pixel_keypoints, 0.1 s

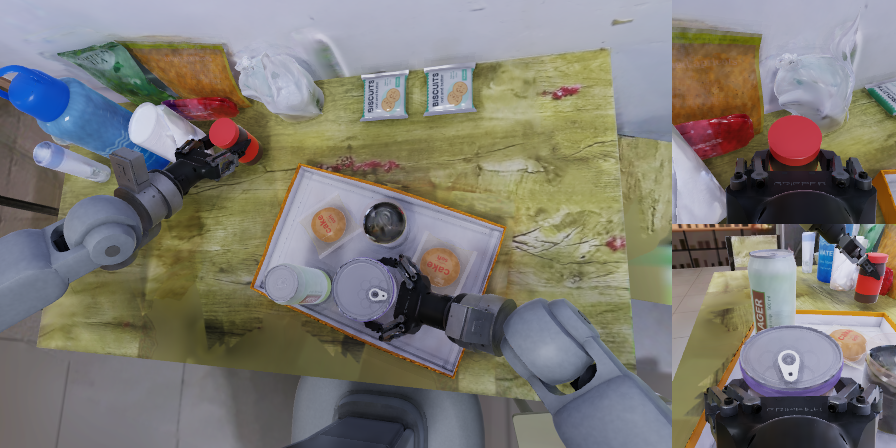R 48 110 677, -69 -11 72, 26 -96 10, 92. L -192 -164 757, 46 -59 66, 89 33 -32, 57. Camera 719, -28 -18 -94

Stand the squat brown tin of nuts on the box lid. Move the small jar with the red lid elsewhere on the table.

R586622513523625514533565508 L363406511413363518398356501
